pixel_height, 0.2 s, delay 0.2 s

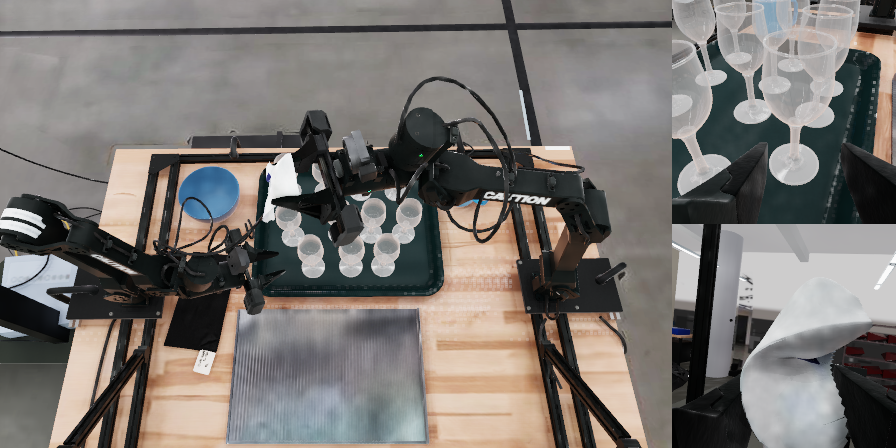R -84 510 290, -91 -26 -31, -29 -12 95, 38. L -141 935 340, 87 35 35, 38 0 -93, 39. Camera 1047, -1 91 42, 100 1 0

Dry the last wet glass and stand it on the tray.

R275210501494498485497 L277264112500500500501
